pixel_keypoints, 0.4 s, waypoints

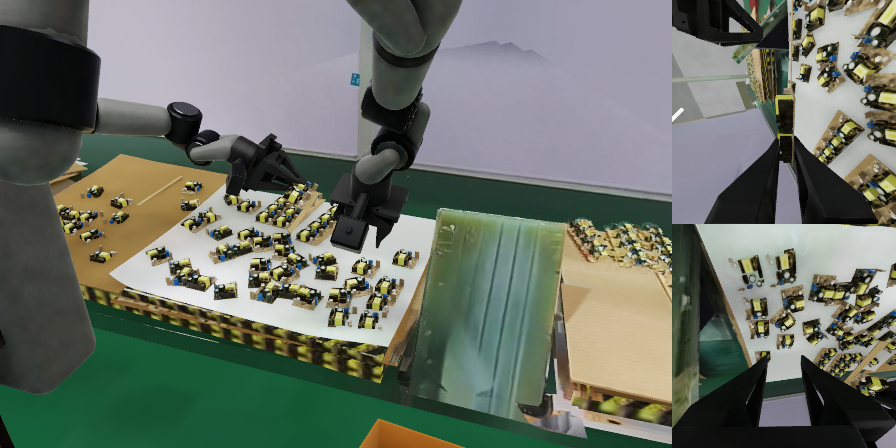R 46 20 812, -3 71 71, -94 -27 23, 41. L -69 -72 953, 87 49 -1, -41 74 54, 16. Camera 522, 0 -88 -48

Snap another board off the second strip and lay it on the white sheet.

R488353594486445596452419581 L406394500461448495464435504
